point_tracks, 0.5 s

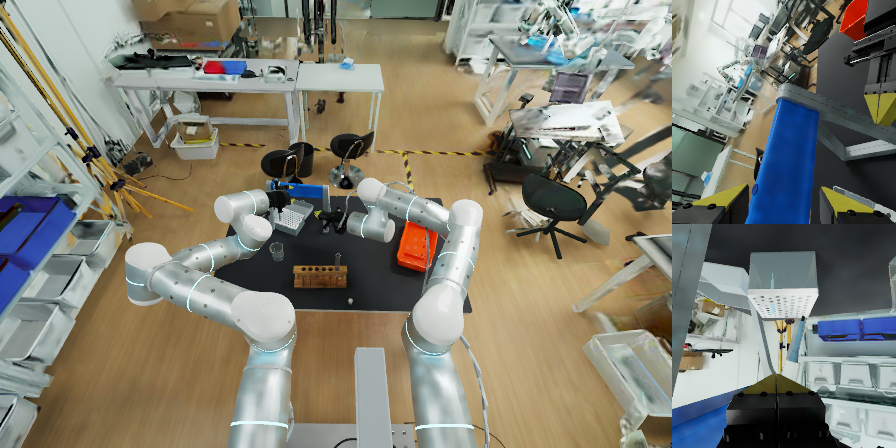R -93 -47 1448, -84 -22 49, -49 67 -55, 0. L -204 -137 1379, 54 -24 81, 9 97 22, 45. Camera 1269, 2 -63 -77
0: (337.8, 219.4, 1.389)
1: (317.6, 212.7, 1.453)
2: (315.3, 215.5, 1.442)
10: (272.3, 198.3, 1.282)
11: (291.9, 201.0, 1.386)
12: (290.2, 186.7, 1.372)

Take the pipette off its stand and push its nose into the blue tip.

10: (272.1, 205.4, 1.315)
11: (275.8, 207.1, 1.439)
12: (287.6, 201.6, 1.426)
